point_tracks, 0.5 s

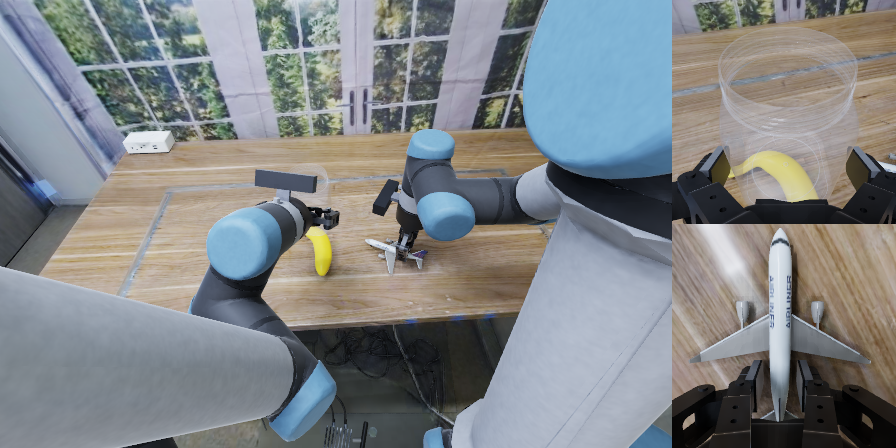R 164 63 748, 0 69 73, 45 -65 61, 26. L -60 -29 632, 16 -18 97, 98 14 -14, 85. Camera 616, -1 -69 -72
0: (414.1, 214.5, 0.661)
1: (402.0, 257.3, 0.734)
2: (408.1, 243.6, 0.762)
10: (287.7, 219.9, 0.515)
11: (331.9, 213.2, 0.624)
12: (281.3, 206.2, 0.639)

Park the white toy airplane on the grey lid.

0: (420.3, 203.4, 0.652)
1: (409.2, 243.9, 0.733)
2: (411.7, 238.0, 0.746)
